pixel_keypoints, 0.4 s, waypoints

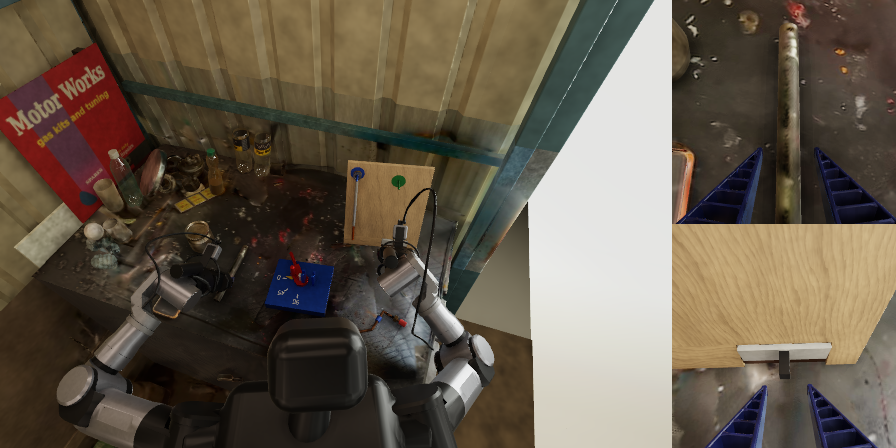R 203 88 1207, 9 -22 97, 99 9 -7, 35. L -359 172 1153, 17 0 98, 96 21 -17, 46. Camera 1040, 0 -63 -78

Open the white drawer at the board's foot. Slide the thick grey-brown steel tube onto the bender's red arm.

R561551522552534520565536521 L375585522402580520387575519
